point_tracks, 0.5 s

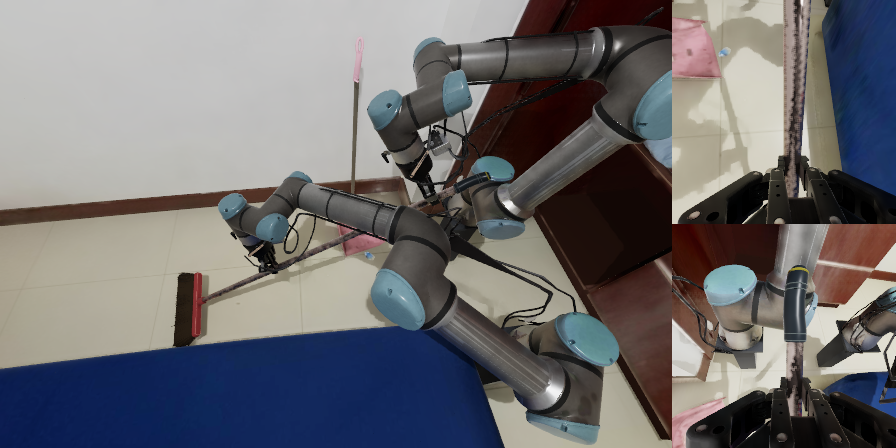R 262 -71 818, 53 55 64, 4 74 -67, 21. L -210 150 1033, 22 65 72, 4 74 -68, 21. Camera 1266, 0 -54 -84
0: (417.2, 167.9, 0.741)
1: (431.2, 192.8, 0.831)
2: (435.1, 203.1, 0.804)
10: (260.2, 246.9, 0.946)
11: (273.7, 273.1, 1.019)
12: (274.9, 263.1, 1.047)

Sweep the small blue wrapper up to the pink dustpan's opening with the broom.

0: (411.2, 178.6, 0.774)
1: (424.3, 204.5, 0.860)
2: (426.0, 209.5, 0.846)
10: (255.4, 249.8, 0.960)
11: (267.7, 273.0, 1.041)
12: (268.3, 268.2, 1.055)
